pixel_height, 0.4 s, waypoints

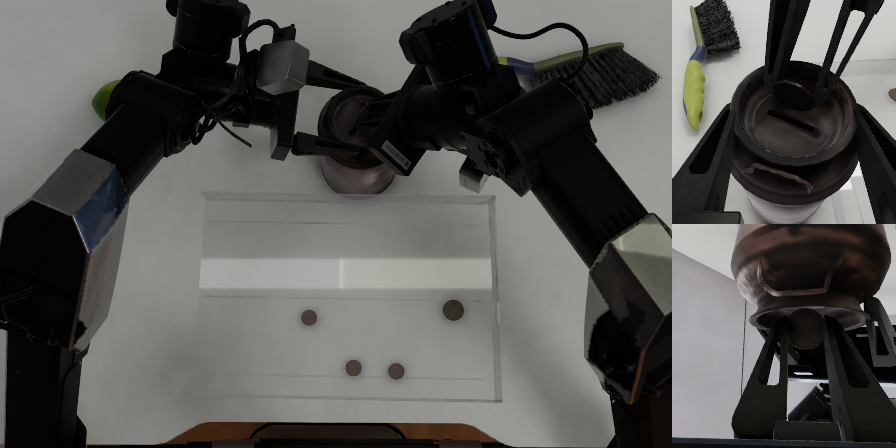R 28 709 298, -54 78 33, -51 1 -86, 23. L 8 724 303, 96 26 -10, -10 0 -99, 67. Camera 876, -1 97 25, 100 1 0

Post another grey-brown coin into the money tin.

R371119162500500500489 L353118152500500500493
